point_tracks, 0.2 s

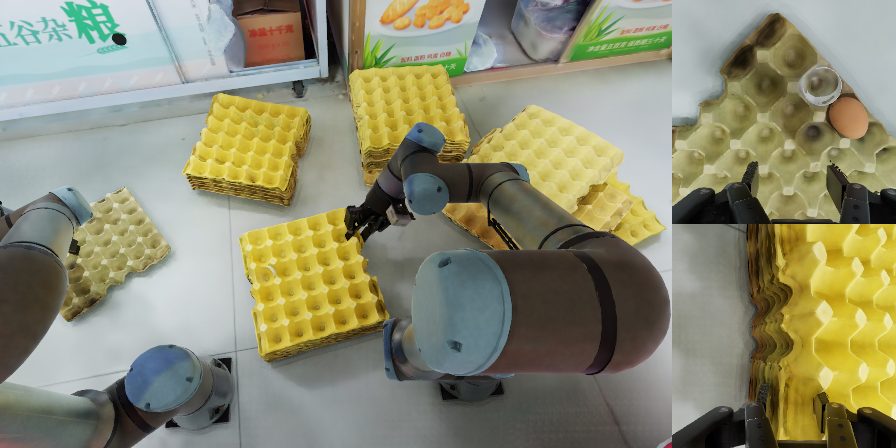R 50 30 978, -43 65 62, -85 -6 -53, 40. L -661 61 957, 3 31 95, -100 -5 5, 62. Camera 962, -1 -50 -87
0: (380.6, 202.7, 0.903)
1: (366.0, 236.5, 0.994)
2: (346.1, 235.4, 0.962)
10: (24.2, 235.2, 0.843)
11: (46.6, 248.4, 0.959)
12: (79.2, 250.2, 0.955)

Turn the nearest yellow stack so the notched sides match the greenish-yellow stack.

0: (385.0, 207.1, 0.897)
1: (362.6, 239.2, 0.978)
2: (355.8, 238.4, 0.968)
10: (24.1, 235.1, 0.842)
11: (46.5, 248.4, 0.958)
12: (79.2, 250.1, 0.954)
